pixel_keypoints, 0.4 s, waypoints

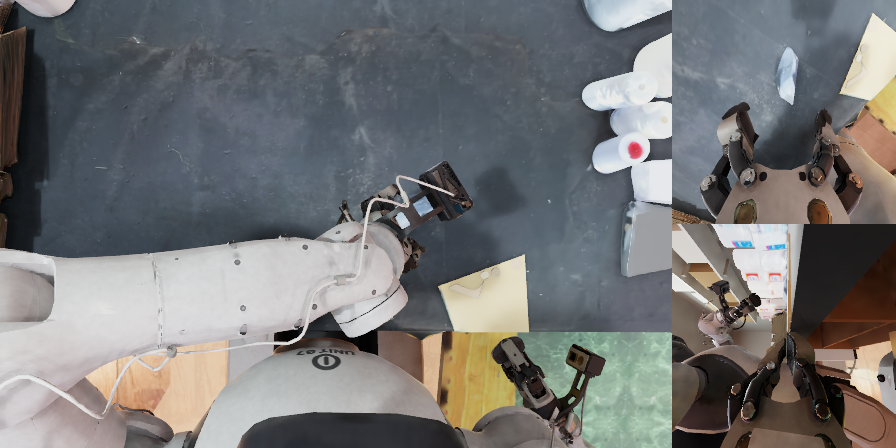R 298 209 864, -51 -86 -2, -1 -2 100, 0. L 95 -1 733, 32 -24 92, 55 84 2, 83. Camera 860, 2 1 -100

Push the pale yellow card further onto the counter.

R712809493689726473677710515 L545531500583543500545453500
